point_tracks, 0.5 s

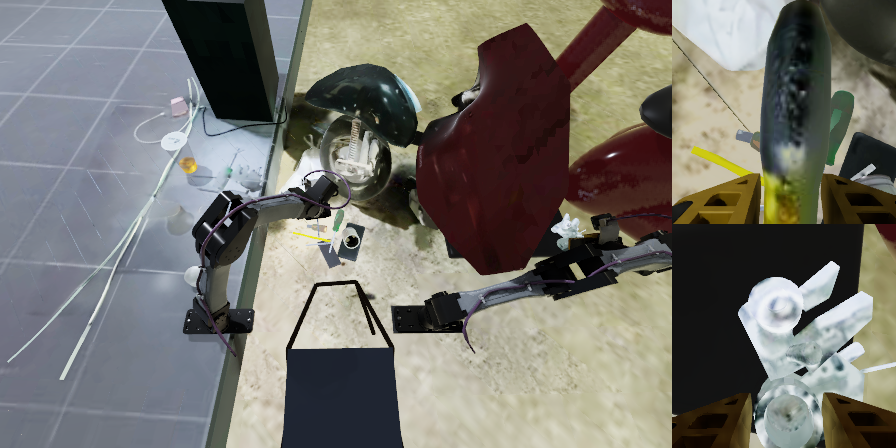R 749 48 874, -12 -30 95, 97 -23 6, 31. L -66 -53 1002, 4 -4 100, 99 -13 -5, 26. Camera 896, 1 -46 -89
0: (619.3, 254.9, 0.760)
1: (570.1, 241.3, 0.872)
2: (585.2, 237.5, 0.875)
10: (313.3, 208.5, 0.882)
11: (323.8, 208.3, 1.001)
12: (310.9, 210.0, 1.003)

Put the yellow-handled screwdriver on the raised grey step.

0: (616.4, 254.3, 0.758)
1: (570.7, 237.4, 0.867)
2: (576.3, 236.1, 0.870)
10: (313.2, 208.5, 0.882)
11: (320.1, 208.8, 1.001)
12: (314.6, 209.5, 1.002)
